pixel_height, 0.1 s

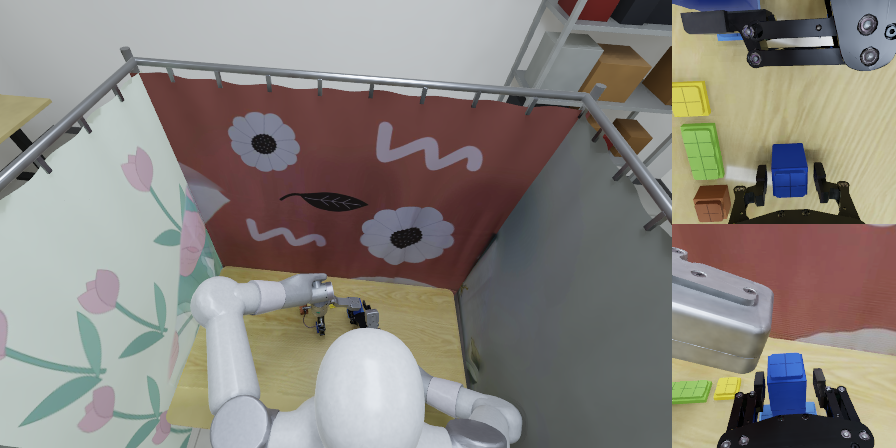R 120 1152 538, -22 18 96, 97 0 23, 45. L -24 1192 479, 0 100 -1, 23 -1 -97, 45. Camera 1230, 2 77 63, 100 -3 0

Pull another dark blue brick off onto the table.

R357309060497500499501 L323320075500500500501
